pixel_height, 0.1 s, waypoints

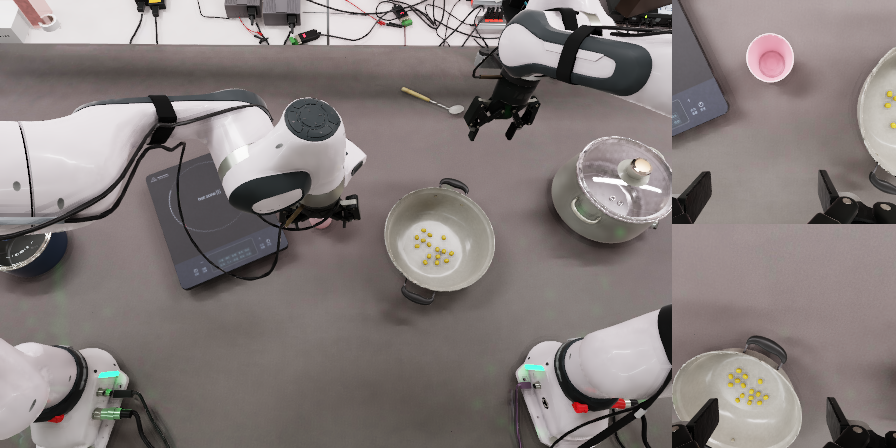R 363 805 558, -9 96 -26, 99 12 11, 89. L -13 788 336, 2 100 1, 100 -2 4, 89. Camera 1036, 2 92 39, 100 -2 0

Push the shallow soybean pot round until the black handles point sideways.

R480144213504503501500 L342233235502498499500
